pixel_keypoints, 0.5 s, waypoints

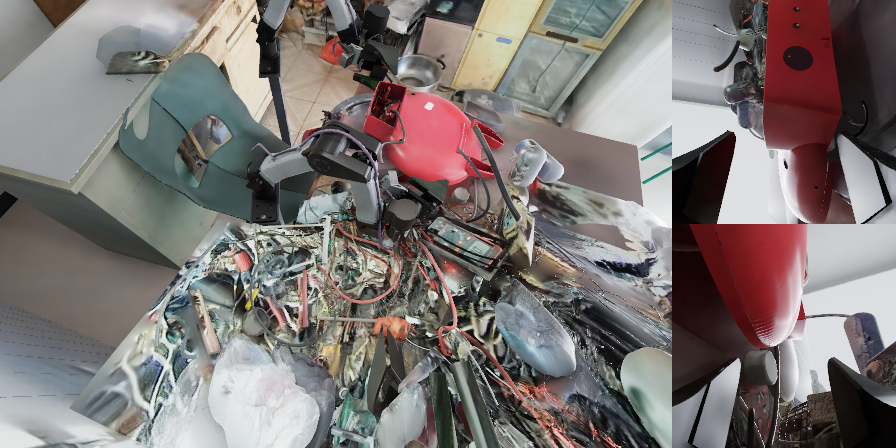R 274 -100 877, 49 -78 39, 29 -28 -92, 72. L 153 -429 962, -1 91 -41, -27 39 88, 85. Camera 810, 0 -45 -89

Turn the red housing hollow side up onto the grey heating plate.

R592476528593437531613412527 L550269483541327477554293486
